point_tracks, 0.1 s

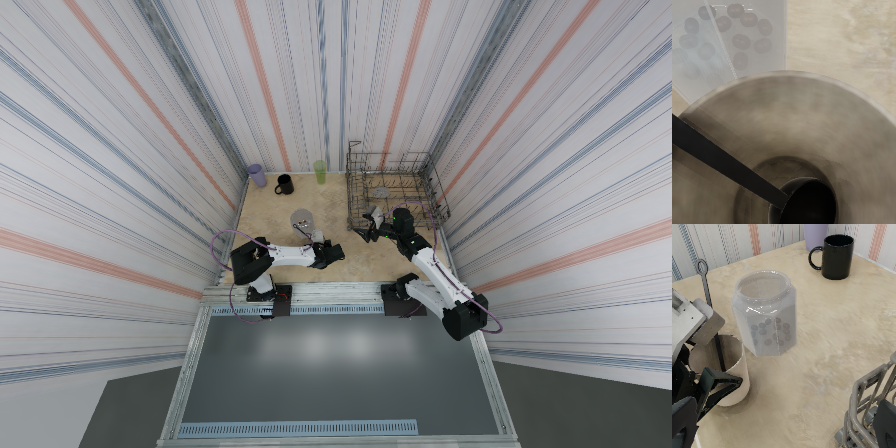R 102 -3 813, -82 -24 53, 51 -72 47, 80. L -91 95 957, -17 -32 93, 97 -20 11, 77. Camera 954, -1 -49 -87
0: (388.0, 230.5, 0.750)
1: (354.9, 232.0, 0.790)
2: (365.7, 214.9, 0.837)
10: (319.7, 255.0, 0.845)
11: (327.2, 241.4, 0.962)
12: (307.7, 245.5, 0.951)

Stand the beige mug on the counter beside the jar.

0: (382.8, 237.8, 0.795)
1: (351.2, 239.3, 0.826)
2: (360.5, 220.8, 0.869)
10: (318.2, 255.2, 0.844)
11: (324.6, 240.9, 0.959)
12: (306.4, 245.1, 0.948)
